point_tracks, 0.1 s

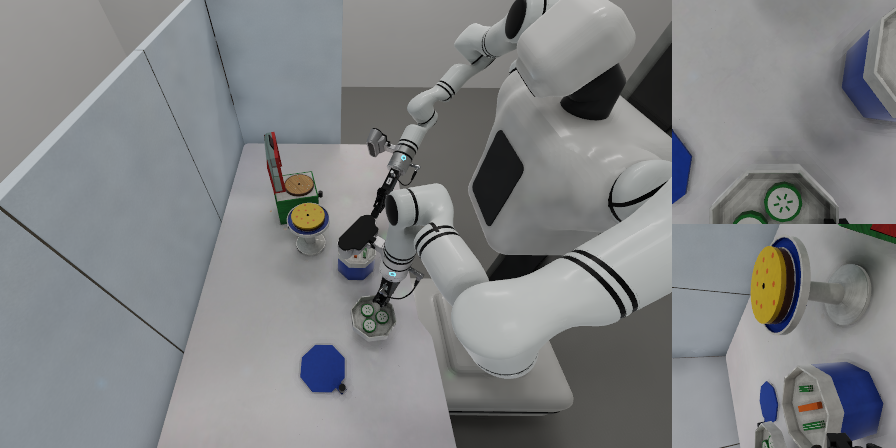R 104 -23 816, -45 89 -12, 23 25 94, 0. L 114 179 705, 0 64 77, 61 -61 51, 3. Camera 730, 0 -64 -77
0: (393.3, 177.0, 0.830)
1: (374.0, 214.3, 0.806)
2: (374.8, 216.3, 0.825)
10: (392.2, 274.5, 0.613)
11: (387.2, 297.0, 0.711)
12: (382.0, 304.2, 0.700)

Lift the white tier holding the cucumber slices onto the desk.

10: (393.2, 283.3, 0.616)
11: (387.6, 304.7, 0.714)
12: (383.2, 311.2, 0.704)
